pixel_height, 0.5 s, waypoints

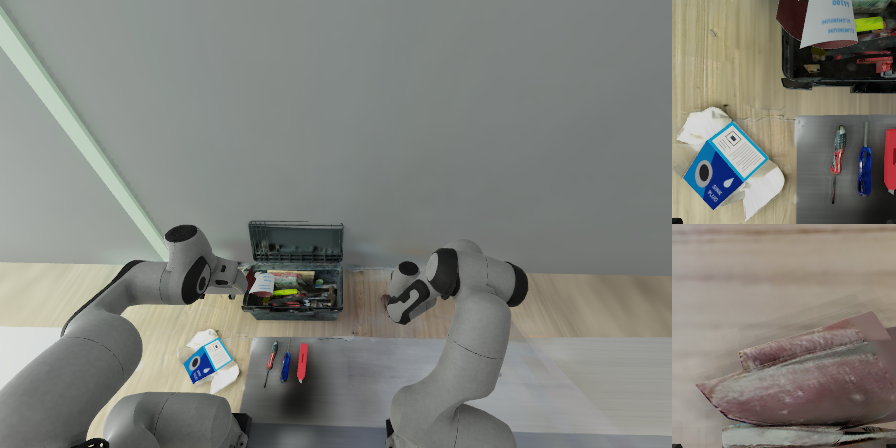R 259 1167 572, -1 100 0, 6 0 100, 78. L -352 804 422, 0 100 -3, 100 0 -2, 78. Camera 1204, 0 75 66, 100 -1 0

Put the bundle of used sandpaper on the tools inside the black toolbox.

R394307026499500499501
